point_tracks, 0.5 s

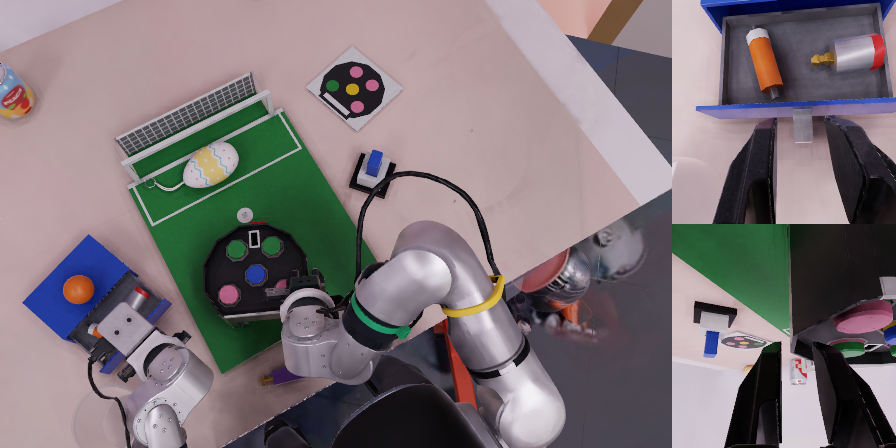R -42 70 818, -7 -37 93, -99 11 -3, 18. L -282 168 850, -57 -10 82, 61 -71 34, 27. Camera 915, 0 -32 -95
0: (308.0, 319.6, 0.707)
1: (319.3, 272.8, 0.819)
2: (291.9, 275.9, 0.818)
10: (167.5, 365.9, 0.752)
11: (151.1, 328.9, 0.858)
12: (127.4, 354.3, 0.842)

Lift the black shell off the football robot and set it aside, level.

0: (307.3, 314.7, 0.717)
1: (318.1, 269.1, 0.829)
2: (291.7, 272.1, 0.828)
10: (167.6, 365.8, 0.752)
11: (151.7, 328.3, 0.858)
12: (127.2, 354.6, 0.842)
